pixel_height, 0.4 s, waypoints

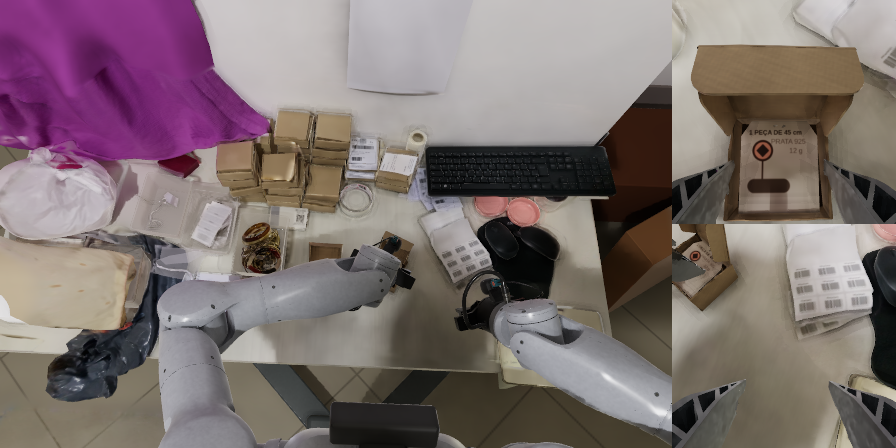R 290 1060 254, -11 91 39, 96 0 27, 55. L 120 1138 359, 20 91 37, 89 -1 -46, 60. Camera 1190, 1 93 38, 100 -1 0

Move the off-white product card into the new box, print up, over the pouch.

R474307129500500500499 L385270034500500500501
